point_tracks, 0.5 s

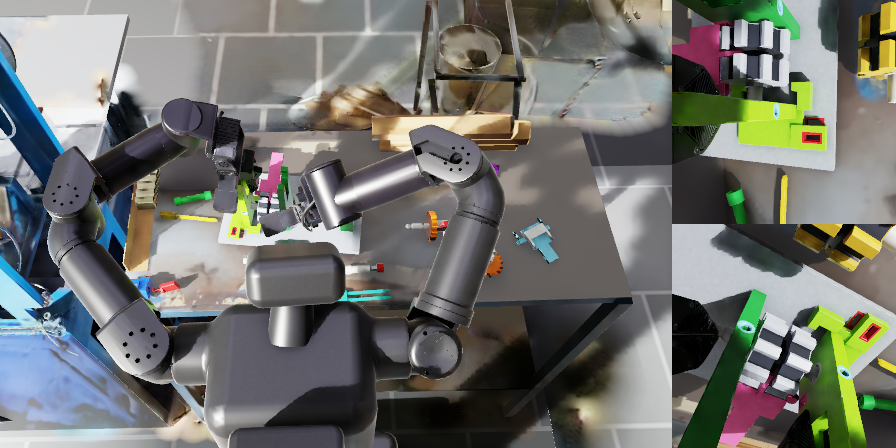R -88 -42 1429, -25 -3 97, -34 -93 -11, 0. L -217 -93 1417, 2 29 96, -100 -7 4, 16. Camera 1276, 0 -52 -85
0: (309.9, 207.0, 1.313)
1: (301.3, 210.9, 1.430)
2: (298.5, 203.2, 1.428)
10: (237.9, 167.0, 1.302)
11: (239.4, 185.3, 1.417)
12: (254.1, 186.4, 1.416)

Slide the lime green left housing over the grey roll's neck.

0: (309.9, 207.0, 1.313)
1: (301.3, 210.8, 1.430)
2: (298.5, 203.2, 1.428)
10: (244.0, 167.2, 1.300)
11: (248.6, 185.8, 1.415)
12: (257.5, 186.4, 1.414)
